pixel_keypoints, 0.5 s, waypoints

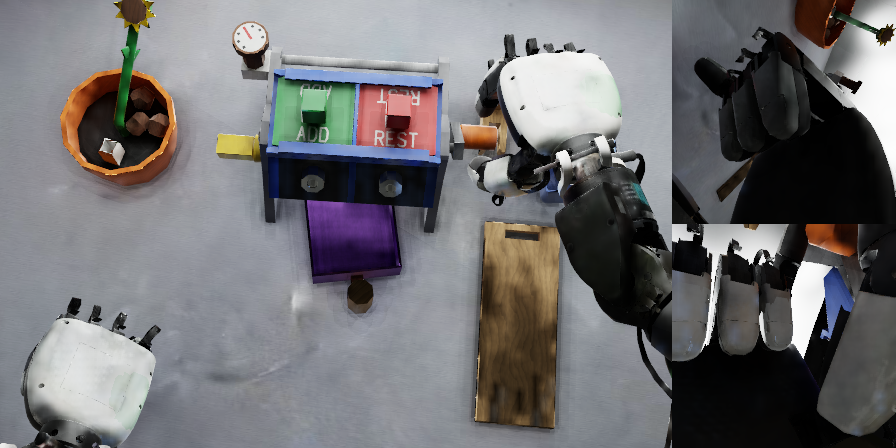R 138 -83 863, -75 0 66, -8 99 -9, 37, tips 44 105 69, 46 42 75, 27 74 5, 40 74 -9, 51 73 -27. L -217 158 832, 25 33 91, 27 -93 26, 33, tips 35 -102 70, 35 -43 72, 12 -75 5, 24 -76 -10, 38 -78 -26. Camera 890, 0 -27 -96

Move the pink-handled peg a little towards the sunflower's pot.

R768354500649318500645417500t500500500i500501500 L202730543285720537261812536t500501500i500500500
